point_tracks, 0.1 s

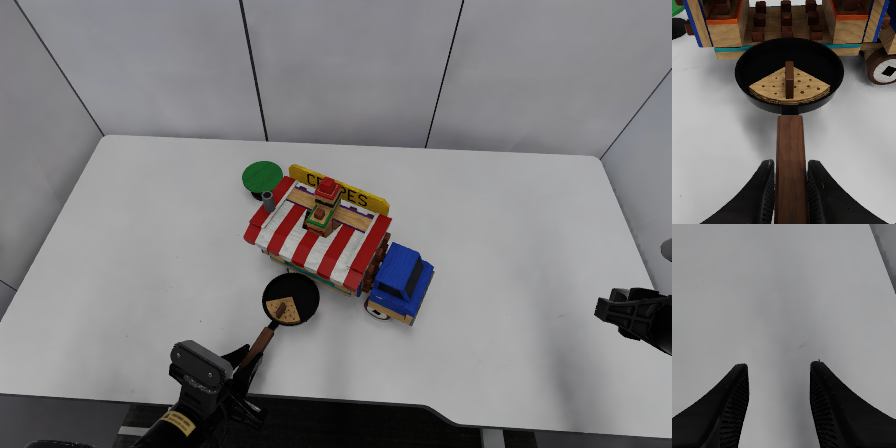R 352 90 470, 16 -11 98, 97 19 -13, 32. L -125 193 581, 40 -34 85, 88 39 -25, 17. Camera 695, 0 -56 -83
0: (716.3, 342.9, 0.352)
1: (613.3, 296.6, 0.473)
2: (661.1, 306.3, 0.466)
10: (191.0, 420.9, 0.479)
11: (260.2, 363.9, 0.576)
12: (239.1, 351.7, 0.586)

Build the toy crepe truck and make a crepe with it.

0: (716.4, 342.9, 0.352)
1: (612.8, 296.5, 0.473)
2: (661.5, 306.4, 0.466)
10: (191.4, 418.7, 0.477)
11: (256.3, 357.7, 0.575)
12: (244.8, 351.1, 0.580)
